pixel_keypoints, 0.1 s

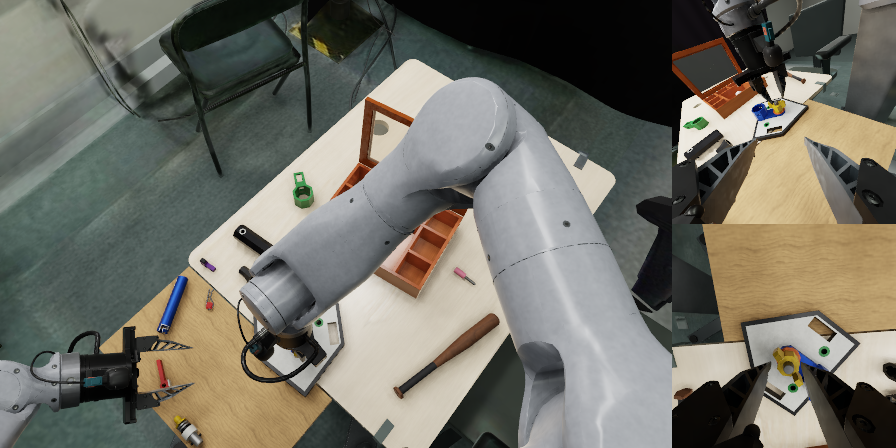R -73 213 830, -2 49 87, -69 -64 34, 34. L -246 234 766, 85 2 53, 11 97 -22, 54. Camera 902, 0 -47 -88

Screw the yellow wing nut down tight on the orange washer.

R457644512472686514453660510 L271729500352749499350675501
